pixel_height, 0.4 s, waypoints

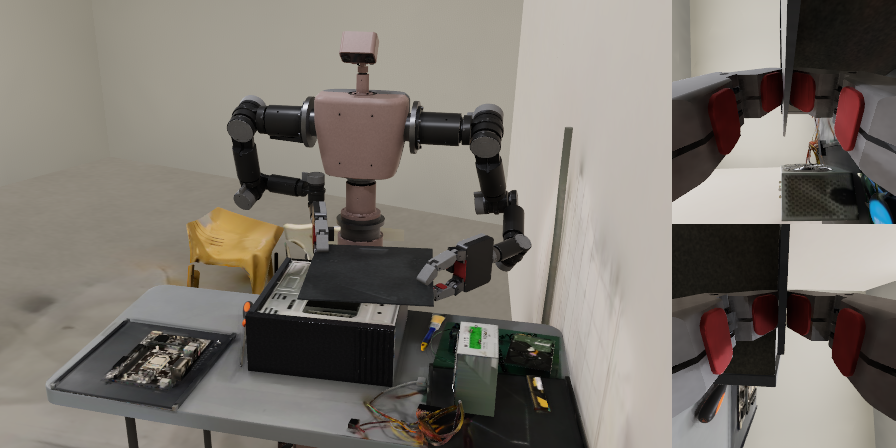R -39 748 1794, 7 3 -100, 0 -100 -3, 8. L 225 752 1594, -80 4 -60, 4 100 2, 8. Camera 912, 0 34 94, 100 0 0

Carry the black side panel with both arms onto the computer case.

R323255160500501500499 L421286156500500501499
